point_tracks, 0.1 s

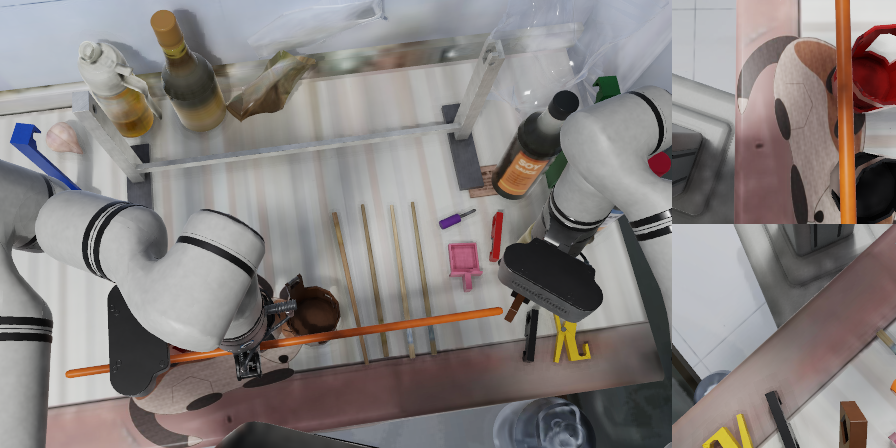R 245 88 778, 0 52 85, -83 -47 29, 10. L -101 144 705, -5 35 93, -15 -93 34, 10. Camera 892, 0 -31 -95
0: (551.4, 246.6, 0.676)
1: (534.1, 297.4, 0.774)
2: (513.0, 286.0, 0.783)
10: (240.0, 326.7, 0.593)
11: (249.1, 333.7, 0.710)
12: (251.6, 358.7, 0.700)

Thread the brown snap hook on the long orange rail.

0: (558.7, 241.8, 0.659)
1: (538.2, 289.3, 0.761)
2: (522.3, 286.4, 0.764)
10: (240.0, 326.7, 0.593)
11: (249.5, 337.7, 0.709)
12: (251.1, 354.6, 0.702)
